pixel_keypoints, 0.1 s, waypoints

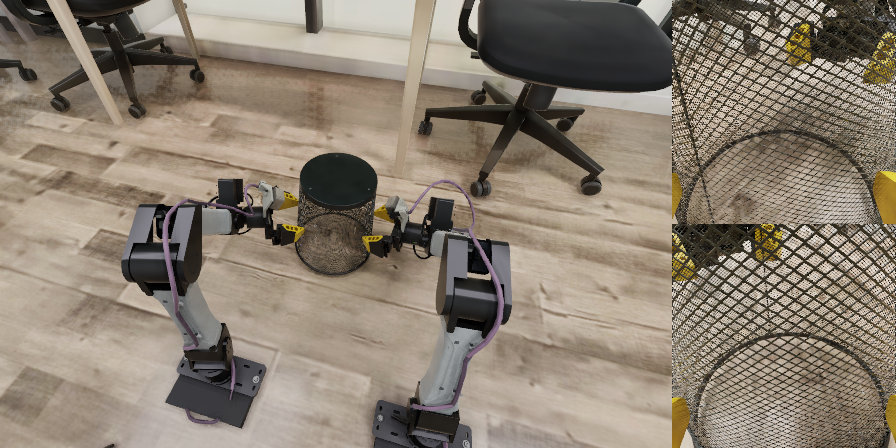R 98 6 853, -91 -17 38, 38 -70 61, 94. L -103 -21 851, 96 -3 27, 20 75 -63, 94. Camera 810, 0 -63 -78

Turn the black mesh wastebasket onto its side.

R576488435521503423533459438 L420467438471494426467448440
